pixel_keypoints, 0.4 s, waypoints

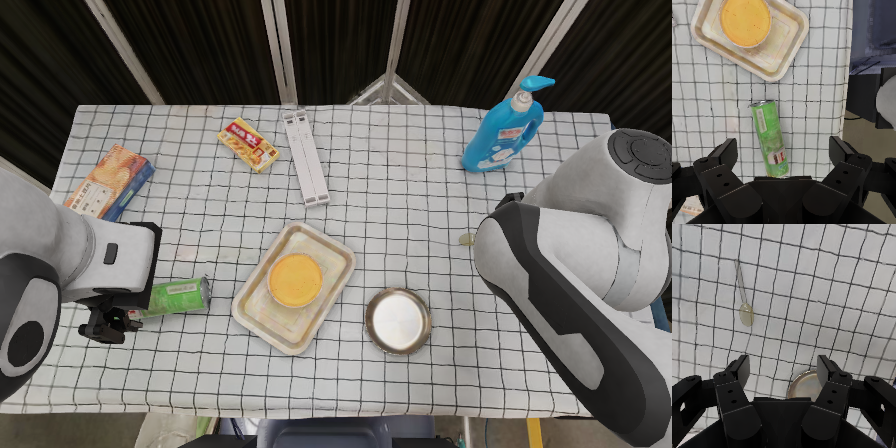R 289 44 685, -1 33 94, 13 94 -33, 63. L -274 94 557, 0 36 93, -2 93 -36, 85. Camera 863, 0 -35 -94

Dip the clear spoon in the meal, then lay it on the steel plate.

R691466706660484665669520683
